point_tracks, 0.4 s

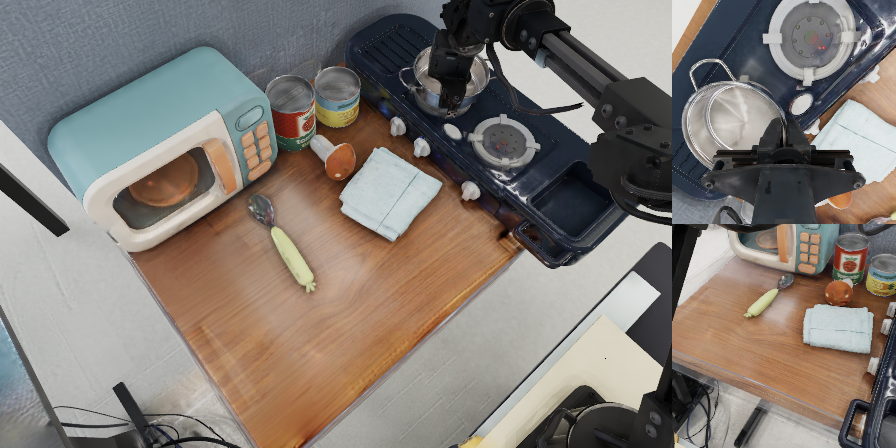R 145 -162 594, 1 38 93, -15 91 -37, 9. Camera 545, 1 -46 -89
0: (474.2, 24.2, 0.483)
1: (449.8, 88.1, 0.599)
2: (448.4, 106.3, 0.588)

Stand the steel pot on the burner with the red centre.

0: (471.5, 35.5, 0.499)
1: (448.1, 98.0, 0.614)
2: (446.9, 110.4, 0.606)
